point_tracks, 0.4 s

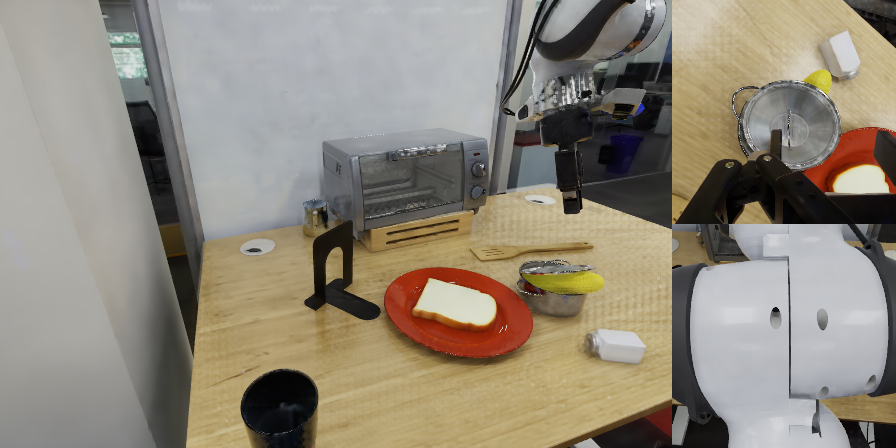R 411 -26 611, 13 99 4, -61 12 -79, 70. Camera 433, -3 -91 -41
0: (566.8, 139.5, 0.606)
1: (576.1, 207.0, 0.646)
2: (572.1, 211.4, 0.576)

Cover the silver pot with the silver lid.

0: (565.0, 139.6, 0.609)
1: (574.6, 206.7, 0.649)
2: (570.6, 211.0, 0.578)
